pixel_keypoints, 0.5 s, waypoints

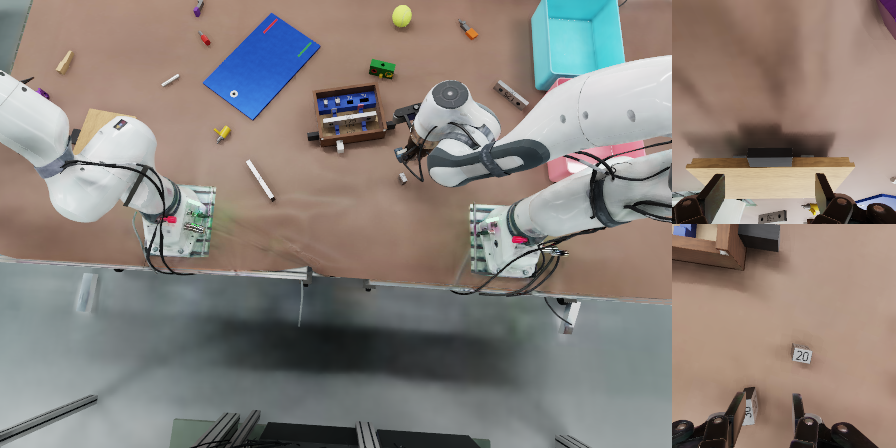R 233 -197 1013, 0 19 98, 96 -28 5, 39. L -887 -305 1036, 69 29 66, 19 -96 22, 73. Camera 1035, 0 -22 -98

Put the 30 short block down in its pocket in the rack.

R582390492564420492579412493 L165324500223332501210376499
